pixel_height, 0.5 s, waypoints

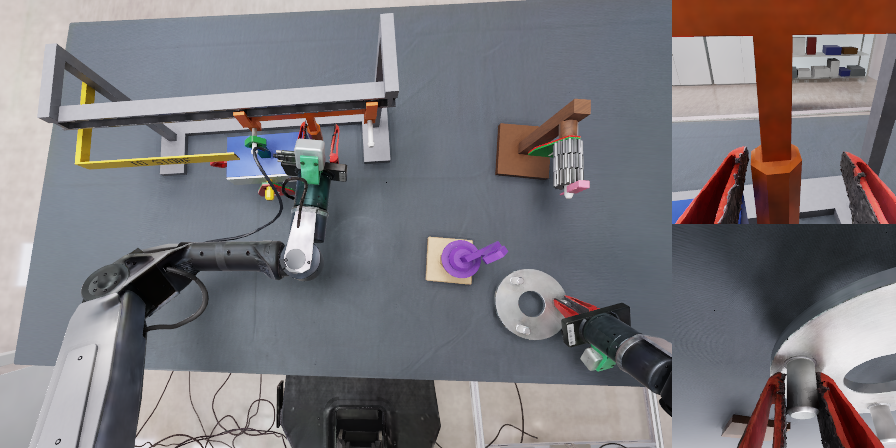R 395 647 -57, -10 91 41, -96 2 -29, 14. L -64 522 244, 11 6 99, 99 3 -12, 50. Camera 717, -7 99 15, 100 7 0

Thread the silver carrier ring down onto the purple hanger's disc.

R567300075502500501486 L321132196500500500501
